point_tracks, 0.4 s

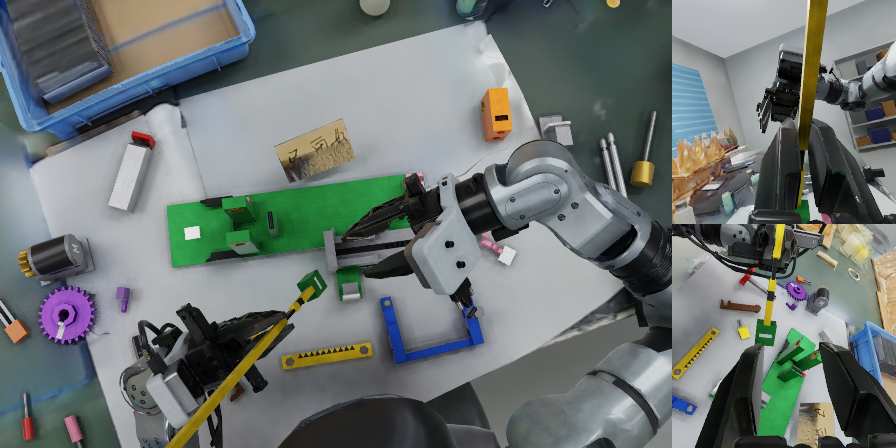R 26 26 581, -84 37 41, -50 -81 -29, 36. L -50 93 565, 80 -39 -45, 50 86 14, 7. Camera 824, 0 -18 -98
0: (482.5, 203.2, 0.533)
1: (378.0, 275.3, 0.590)
2: (349.1, 228.0, 0.573)
10: (189.7, 363.7, 0.619)
11: (288.3, 337.5, 0.567)
12: (273.3, 313.0, 0.563)

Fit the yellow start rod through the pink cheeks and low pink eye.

0: (508.4, 189.5, 0.543)
1: (403.6, 267.6, 0.593)
2: (375.0, 218.6, 0.579)
10: (181.1, 374.4, 0.632)
11: (271.5, 344.4, 0.577)
12: (260.7, 326.1, 0.576)
